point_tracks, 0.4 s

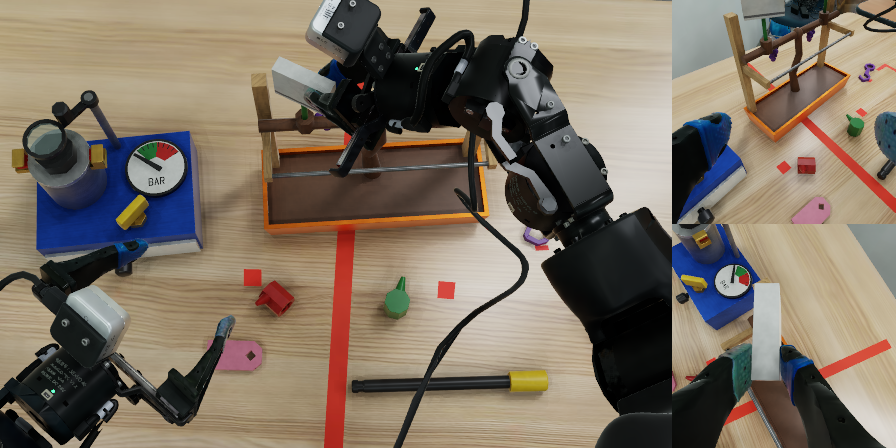R -16 -121 745, -68 -12 72, 46 -84 29, 14. L -129 52 705, 62 -62 48, 77 61 -19, 95. Camera 910, 0 -33 -94
0: (419.7, 89.0, 0.659)
1: (309.3, 103.9, 0.740)
2: (327.1, 73.3, 0.750)
10: (73.0, 387.3, 0.647)
11: (232.9, 328.6, 0.694)
12: (133.5, 243.3, 0.716)

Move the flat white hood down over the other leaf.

0: (424.0, 74.0, 0.633)
1: (312.8, 86.0, 0.717)
2: (323.4, 67.6, 0.723)
10: (72.5, 374.2, 0.646)
11: (222.2, 313.3, 0.690)
12: (164.2, 250.1, 0.705)
